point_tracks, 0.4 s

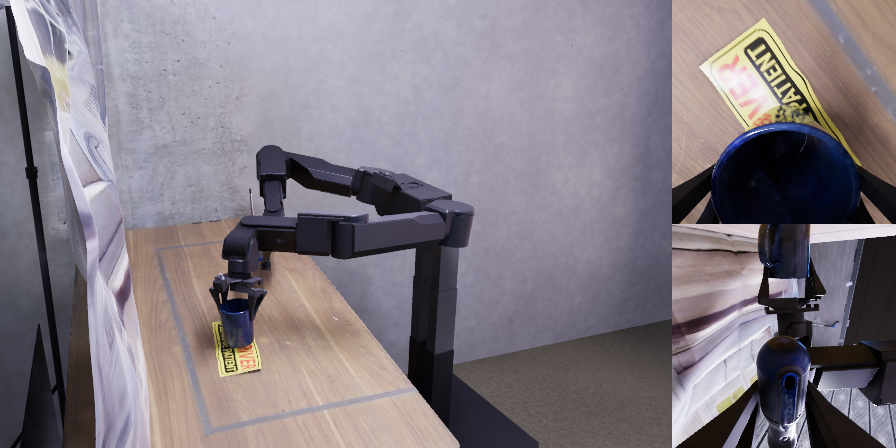R -220 63 1768, -15 30 -94, 99 3 -14, 33. L -244 220 1578, -7 99 11, -94 -10 33, 81. Base. Camera 840, 0 -94 -34
0: (267.1, 233.3, 1.881)
1: (247.1, 246.5, 1.772)
2: (265.6, 247.2, 1.764)
10: (239.7, 265.4, 1.564)
11: (219.2, 310.2, 1.595)
12: (255.5, 316.4, 1.561)
base: (0.000, 0.000, 0.000)

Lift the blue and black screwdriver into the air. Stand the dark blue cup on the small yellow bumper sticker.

0: (266.9, 233.8, 1.880)
1: (252.9, 247.5, 1.768)
2: (259.9, 247.8, 1.765)
10: (239.3, 265.1, 1.564)
11: (225.9, 311.2, 1.588)
12: (247.8, 314.8, 1.569)
